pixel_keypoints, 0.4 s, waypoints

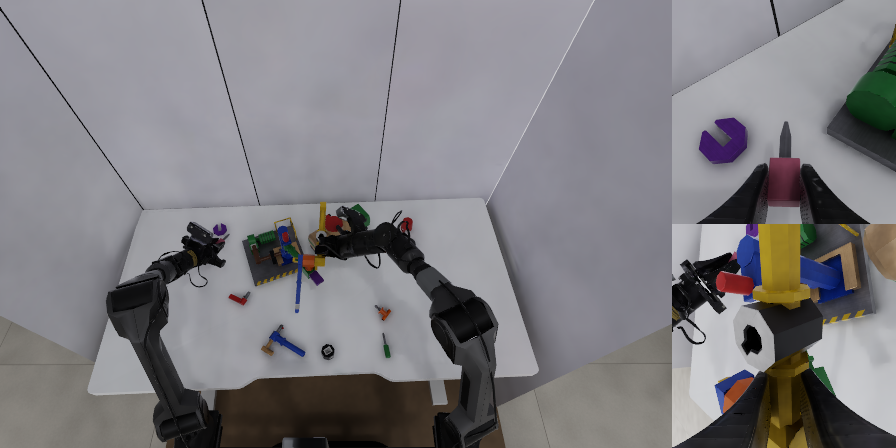R -35 68 1001, -73 17 66, 68 24 69, 16. L -363 60 1179, 33 -27 90, 85 51 -16, 17. Camera 1071, -1 -56 -83

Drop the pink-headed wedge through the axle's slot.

R522531499484538505489540494 L370537466394521475390512468
